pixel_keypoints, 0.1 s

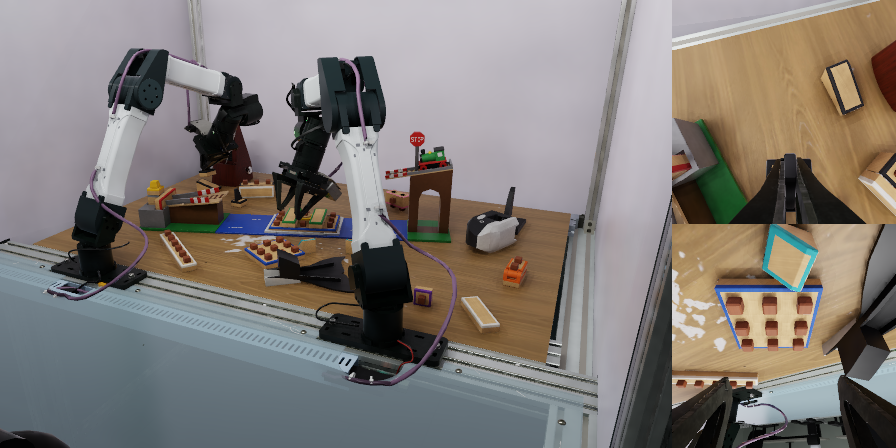R -96 -31 1163, -34 94 8, 59 28 -76, 66. L -343 -156 1457, -48 60 64, 62 -29 73, 5. Camera 503, 0 -93 -37

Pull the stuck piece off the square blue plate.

R474397500443469502467487498 L391396529369434518366437521
